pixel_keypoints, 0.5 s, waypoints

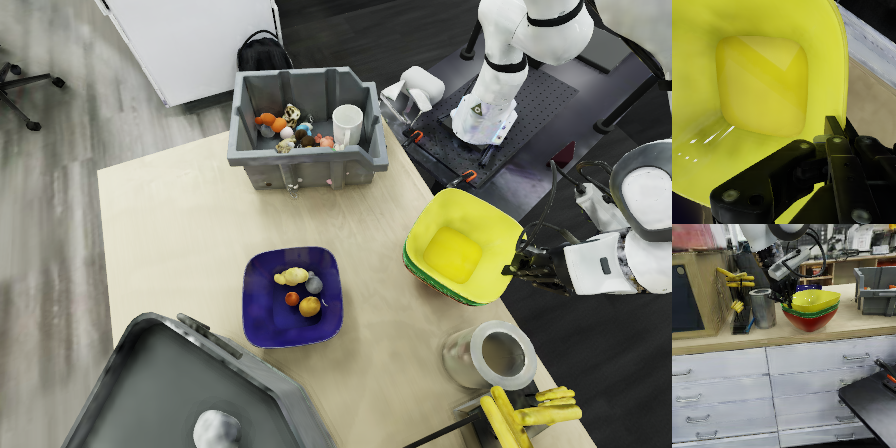R 335 91 601, -31 21 93, 76 64 10, 3. Camera 703, 0 -44 -90

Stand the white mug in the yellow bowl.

R734559498662555494683583501
